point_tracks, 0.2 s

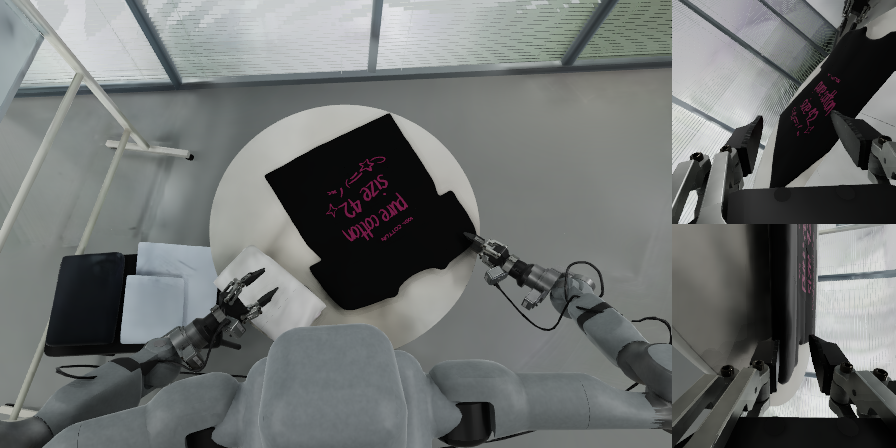R 367 38 1151, -70 -52 49, -15 -56 -81, 28. L -161 135 981, 75 -59 29, 39 76 53, 61. Camera 1133, -2 -35 -94
0: (505.3, 261.9, 1.093)
1: (465.8, 242.2, 1.171)
2: (467.7, 233.1, 1.132)
10: (227.0, 313.1, 0.947)
11: (276.5, 291.6, 1.003)
12: (260.4, 268.5, 0.960)

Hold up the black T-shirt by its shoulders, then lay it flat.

0: (511.9, 267.8, 1.091)
1: (472.1, 248.0, 1.172)
2: (474.3, 238.2, 1.130)
10: (227.0, 313.0, 0.947)
11: (276.6, 291.8, 1.003)
12: (260.2, 268.3, 0.960)
